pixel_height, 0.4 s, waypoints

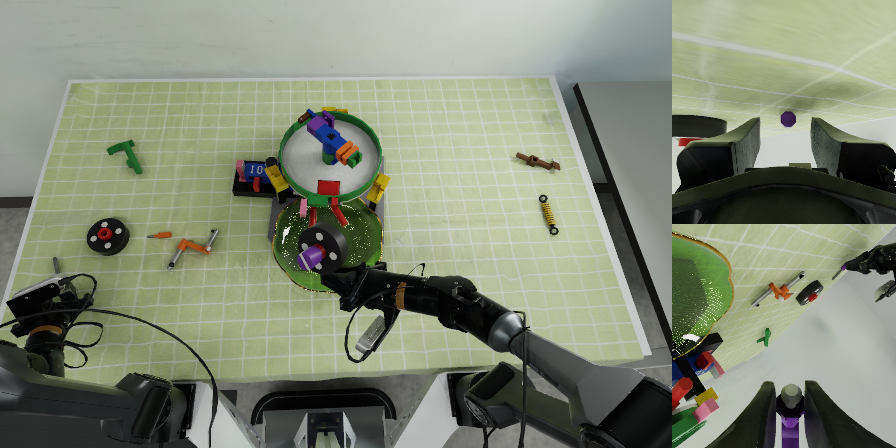R 11 690 204, -85 42 31, -51 -58 -64, 15. L -556 843 209, -36 56 74, -89 2 -45, 40. Camera 868, 3 91 41, 100 -3 0

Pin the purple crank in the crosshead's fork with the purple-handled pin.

R330277178500500500485 L059286014501501502501
